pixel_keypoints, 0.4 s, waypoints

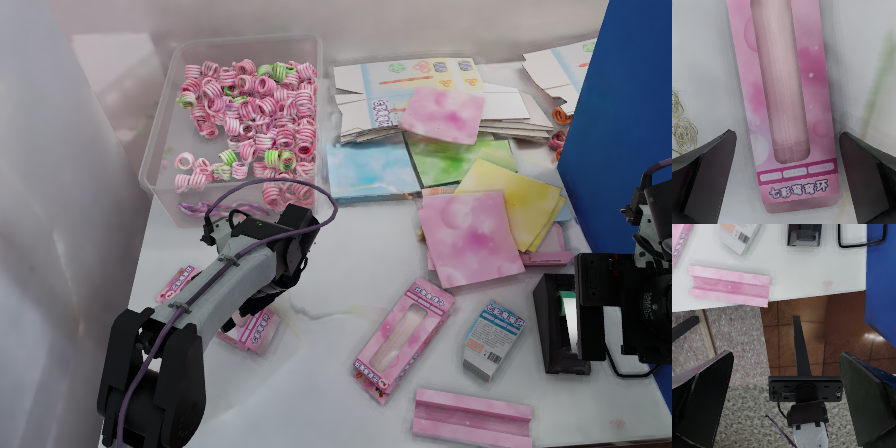R 305 125 575, 9 17 98, 100 2 -9, 87. L -171 141 937, -59 23 77, 65 -43 63, 86. Camera 855, -7 -61 -79

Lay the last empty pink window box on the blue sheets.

R850687500 L428642503418609503378683516
